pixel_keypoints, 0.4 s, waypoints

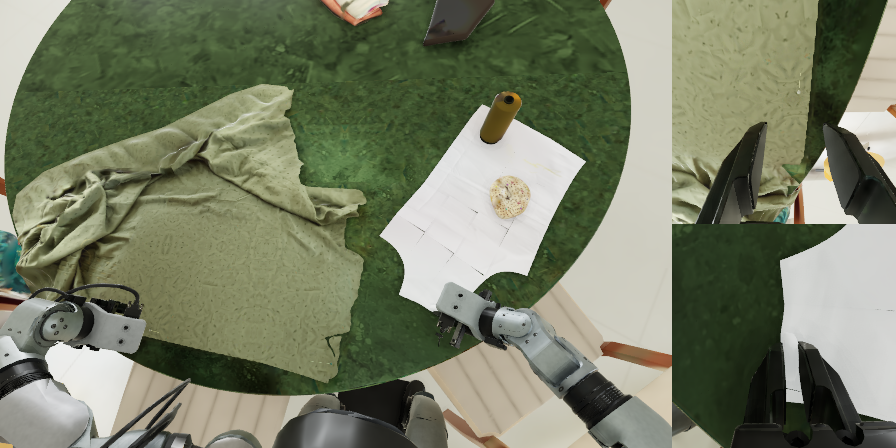R 192 159 668, -49 2 87, 48 -83 29, 8. L -372 180 641, 11 30 95, -23 93 -27, 40. Camera 712, -9 -36 -93

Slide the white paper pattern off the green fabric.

R661648502598644496608612504 L237646501284680499299624502
